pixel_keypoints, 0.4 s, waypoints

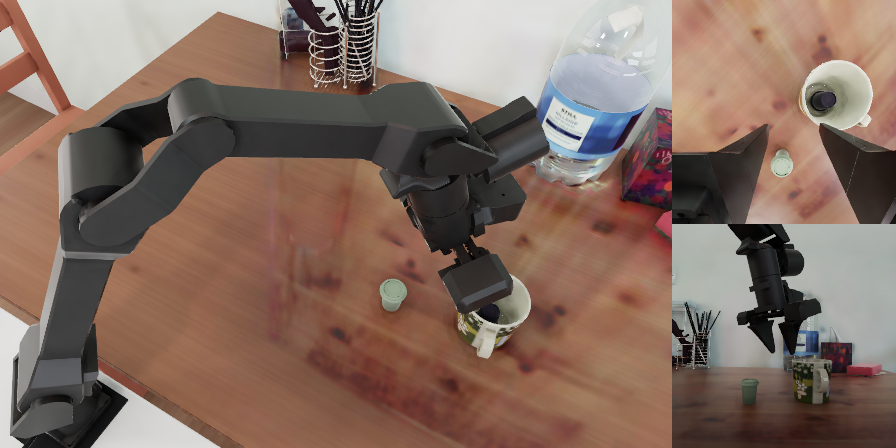R 145 45 617, 30 52 80, 30 75 -59, 52. Camera 616, 0 -62 -79

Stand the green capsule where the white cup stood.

R538507532549546526572608534
